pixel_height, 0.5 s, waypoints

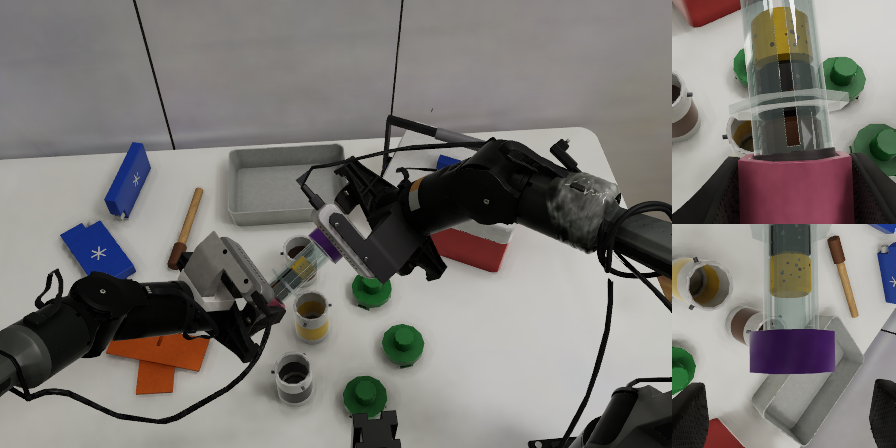R 22 645 452, -54 79 28, -64 -60 47, 67. L -87 720 407, 67 62 41, 57 -8 -82, 42. Camera 919, 0 81 59, 100 0 0

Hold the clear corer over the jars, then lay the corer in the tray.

R328244231501501499499 L264301199500500500458
